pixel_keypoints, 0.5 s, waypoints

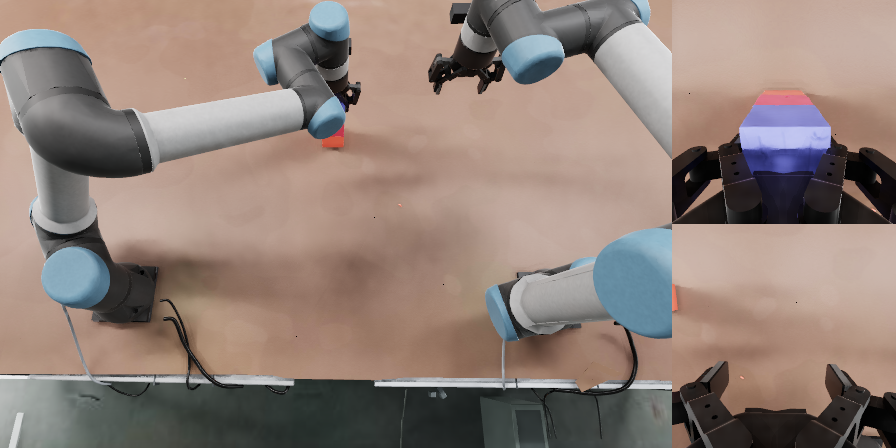R 266 -293 908, 2 31 95, 100 -1 -1, 85. L -8 -295 1064, 1 32 95, 100 0 -1, 51. Camera 1060, -1 -32 -95

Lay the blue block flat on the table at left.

R638241500600300500645299500 L494274479502321482489321481
